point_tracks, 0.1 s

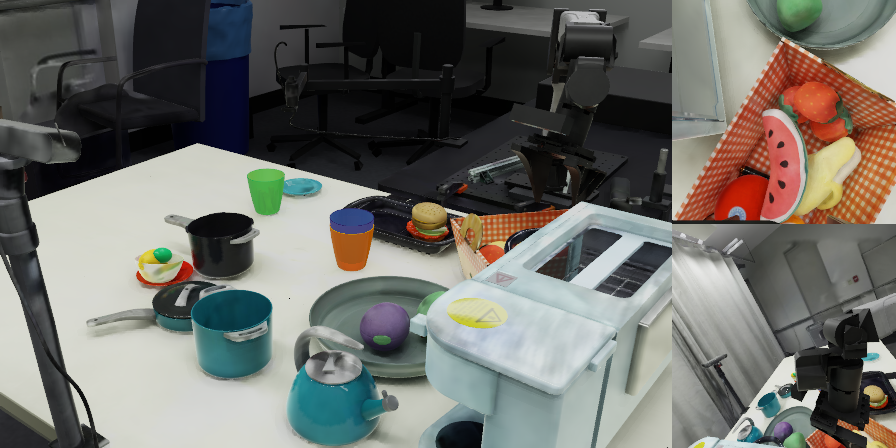R 358 -36 1197, -30 94 14, -65 -31 69, 68. Camera 614, 0 -91 -41
0: (583.9, 129.8, 1.180)
1: (582.2, 209.4, 1.167)
2: (535.4, 193.8, 1.227)

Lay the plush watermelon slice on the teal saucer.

0: (574.3, 155.8, 1.184)
1: (571.2, 235.2, 1.166)
2: (525.9, 218.6, 1.230)
